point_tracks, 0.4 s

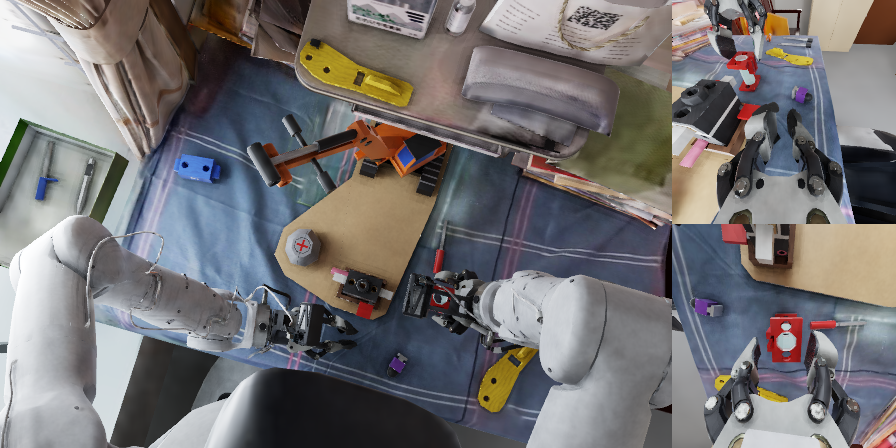R 188 134 1112, -39 5 92, 24 -96 15, 63. L 27 203 1115, 98 15 16, -12 98 -16, 11. Camera 1192, 0 -16 -99
0: (481.9, 304.0, 1.001)
1: (436.4, 322.1, 1.105)
2: (446.4, 276.6, 1.118)
10: (284.8, 328.9, 1.096)
11: (350.0, 345.7, 1.112)
12: (352.0, 328.4, 1.117)

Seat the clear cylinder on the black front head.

0: (482.0, 303.7, 1.002)
1: (438.9, 310.6, 1.109)
2: (444.1, 287.2, 1.115)
10: (284.7, 328.8, 1.096)
11: (349.9, 345.5, 1.113)
12: (351.9, 328.4, 1.117)
